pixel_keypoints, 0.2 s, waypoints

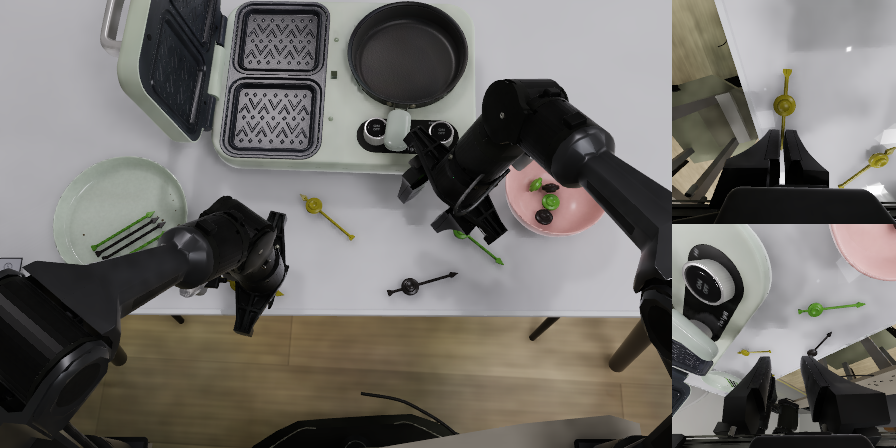R 110 -21 821, -30 40 87, 63 77 -14, 36. L -87 85 872, 4 33 94, 26 -92 31, 2. Camera 857, -4 -34 -94

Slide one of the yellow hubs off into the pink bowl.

R636404500574447500605503500 L415555485434586486429604488
